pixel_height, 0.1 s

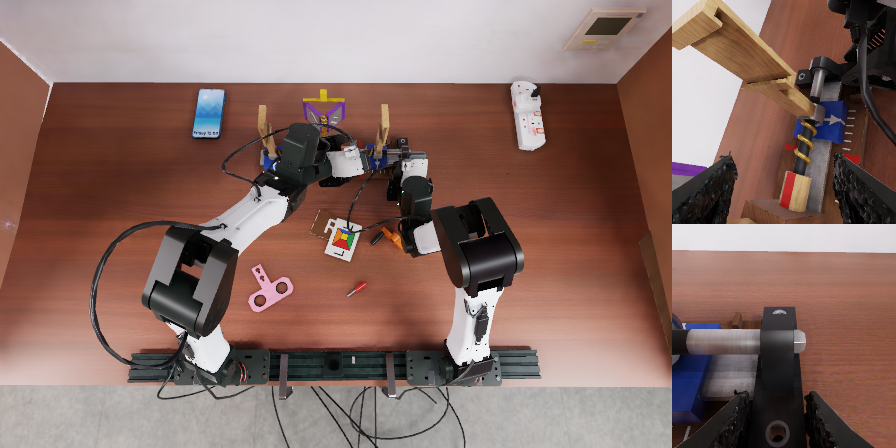R 176 865 438, 1 39 92, 100 -2 0, 26. L 34 749 416, 66 49 57, 24 58 -78, 51. Camera 903, 0 95 31, 100 0 0

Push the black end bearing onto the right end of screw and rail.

R401168039500497501474 L351153154500500500501
